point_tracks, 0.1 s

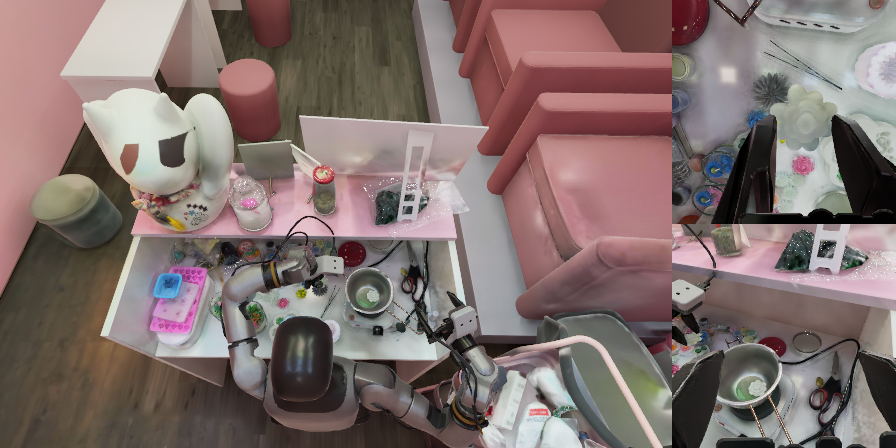R 226 181 828, -37 -63 68, 93 -32 21, 82. L -46 163 1033, 25 46 85, 3 87 -48, 30. Camera 1135, 1 -51 -86
0: (466.0, 347.4, 0.746)
1: (414.7, 310.4, 0.817)
2: (453.0, 294.5, 0.838)
10: (306.6, 265.2, 0.931)
11: (320.0, 288.8, 1.021)
12: (319.9, 272.2, 1.046)

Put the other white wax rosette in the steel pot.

0: (466.0, 347.3, 0.746)
1: (414.6, 310.4, 0.817)
2: (452.9, 294.5, 0.838)
10: (324.8, 261.3, 0.891)
11: (336.4, 281.5, 0.988)
12: (336.2, 274.7, 0.998)
